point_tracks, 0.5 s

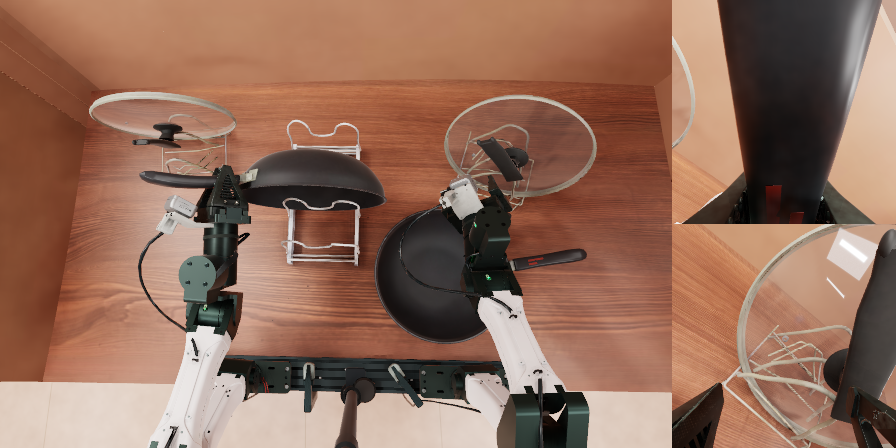R 295 -78 853, 14 -78 61, 75 -32 -58, 74. L -197 -88 700, 2 -100 5, 63 -3 -78, 28. Camera 1019, -5 -22 -98
0: (478.5, 231.8, 0.780)
1: (453.9, 195.1, 0.881)
2: (496.1, 178.8, 0.826)
10: (221.0, 242.7, 0.693)
11: (229.0, 172.0, 0.681)
12: (217.6, 175.6, 0.718)

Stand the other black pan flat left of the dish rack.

0: (486.3, 227.1, 0.781)
1: (471.7, 187.6, 0.878)
2: (515.5, 176.2, 0.813)
10: (171.5, 222.3, 0.640)
11: (181.8, 148.9, 0.651)
12: (181.0, 152.3, 0.669)
